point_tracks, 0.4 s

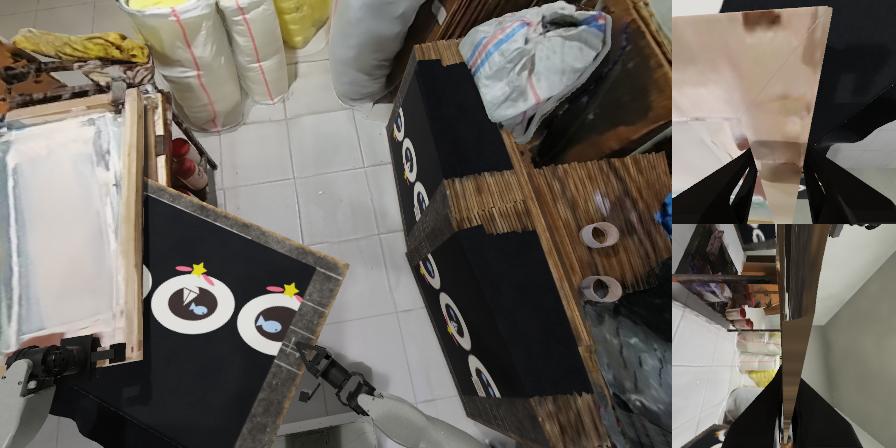R -97 330 926, -79 -57 22, -3 -32 -95, 6. L -602 337 855, -10 32 94, 16 94 -30, 46. Base. Camera 1716, -3 -32 -95
0: (335.5, 374.5, 0.900)
1: (301.1, 345.2, 0.938)
2: (299.9, 345.4, 0.914)
10: (66.1, 360.6, 0.742)
11: (96.2, 371.8, 0.845)
12: (97.5, 344.3, 0.865)
base: (0.000, 0.000, 0.000)

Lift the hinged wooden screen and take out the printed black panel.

0: (350.6, 368.1, 0.903)
1: (314.4, 341.0, 0.938)
2: (313.7, 341.0, 0.919)
10: (73.1, 362.9, 0.761)
11: (102.4, 361.8, 0.872)
12: (102.6, 353.6, 0.878)
